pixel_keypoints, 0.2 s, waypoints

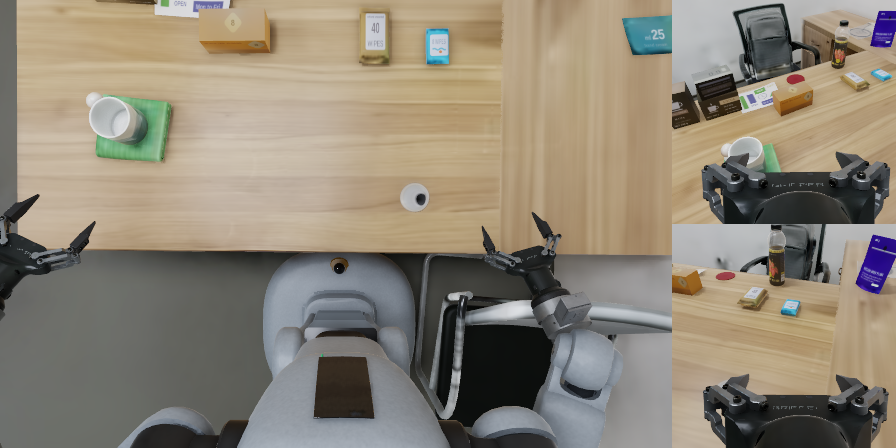R 347 -11 875, -22 -81 55, 96 -27 -1, 102. L -456 -27 731, 33 -74 58, 90 44 4, 102. Camera 1061, 0 3 -100

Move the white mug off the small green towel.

L184524527271482538210425531
